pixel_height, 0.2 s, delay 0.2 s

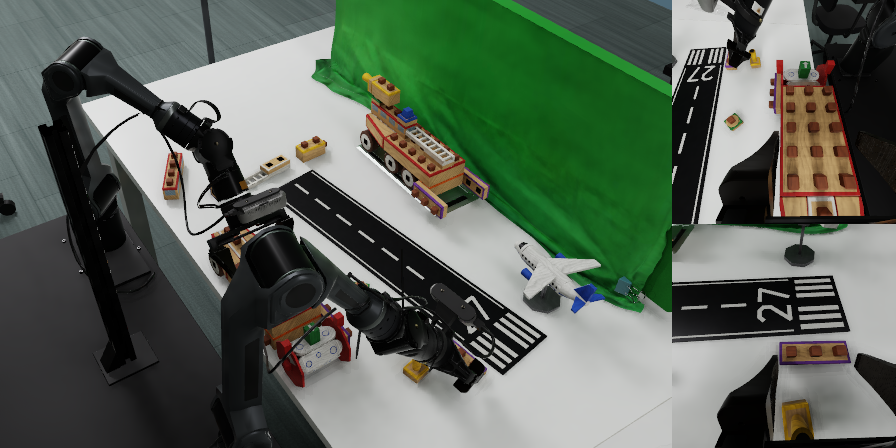R 197 963 738, 50 77 40, 63 0 -78, 99. L -123 879 863, 39 73 -57, -83 0 -56, 99. Camera 994, 0 67 74, 100 0 0

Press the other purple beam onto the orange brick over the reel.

R456357021500500499501 L264267115500500500501
